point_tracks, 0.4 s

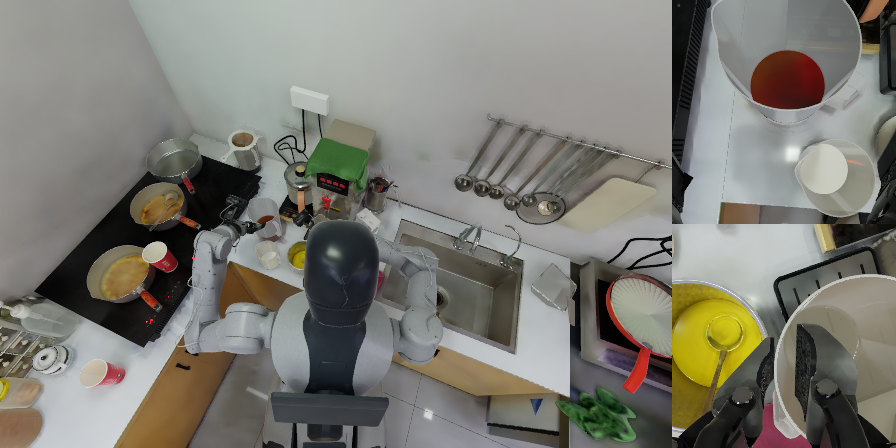R -100 42 1307, -42 1 91, 66 -69 31, 12. L -345 -19 1224, 23 -36 91, 95 28 -13, 121. Camera 1314, 3 -50 -86
0: (323.5, 234.3, 1.198)
1: (310.1, 236.4, 1.302)
2: (315.2, 231.2, 1.312)
10: (234.0, 230.6, 1.115)
11: (266.1, 224.1, 1.215)
12: (233.9, 214.5, 1.233)

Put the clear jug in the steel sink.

0: (335.9, 240.8, 1.182)
1: (321.8, 242.0, 1.286)
2: (324.8, 238.5, 1.293)
